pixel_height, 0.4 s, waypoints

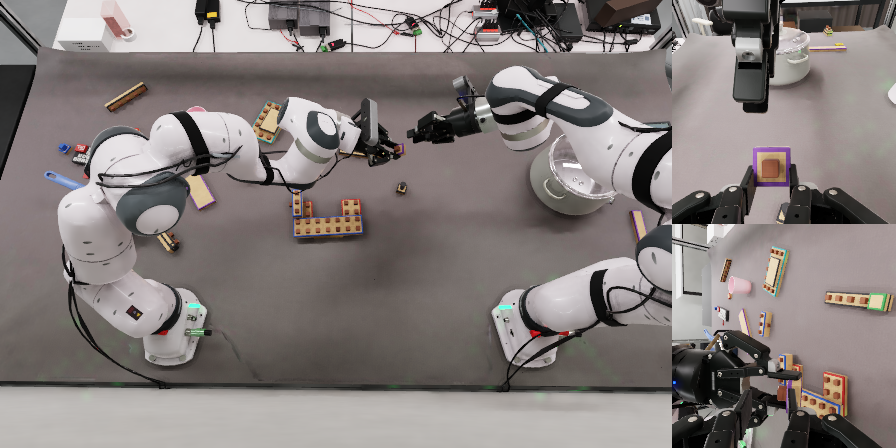R 201 914 583, -81 59 6, 59 81 3, 34. L 156 971 571, 83 56 1, 0 2 -100, 31. Camera 1214, -1 94 34, 100 1 0

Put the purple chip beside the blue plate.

R435131328499500488499 L384154251501500510469
